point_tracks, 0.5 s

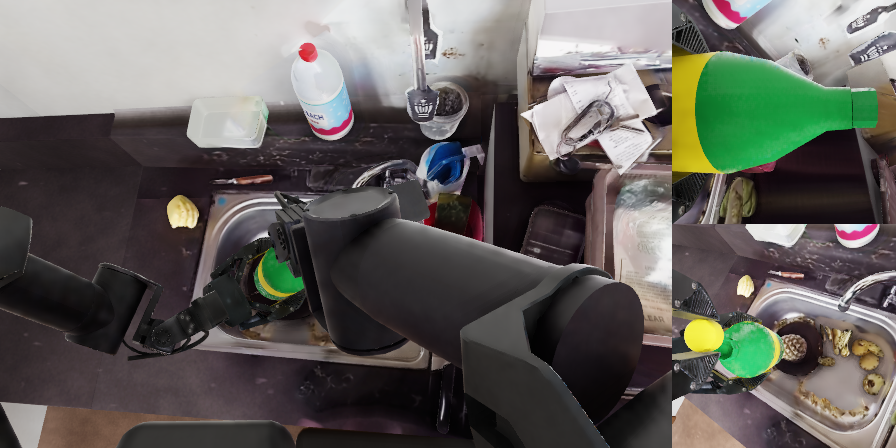R -61 35 758, -23 15 96, 31 95 -8, 29. L -68 68 932, 80 -42 43, 48 88 -3, 84. Camera 1115, -19 -35 -92
0: (307.7, 238.2, 0.642)
1: (286.9, 232.6, 0.760)
2: (297.5, 265.8, 0.756)
10: (235.2, 297.1, 0.880)
11: (310.9, 290.0, 0.931)
12: (282.0, 237.0, 0.933)

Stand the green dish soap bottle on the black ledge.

0: (312.7, 244.2, 0.651)
1: (291.9, 239.9, 0.768)
2: (301.0, 268.5, 0.765)
10: (235.2, 297.1, 0.880)
11: (307.8, 284.5, 0.931)
12: (285.1, 242.7, 0.933)
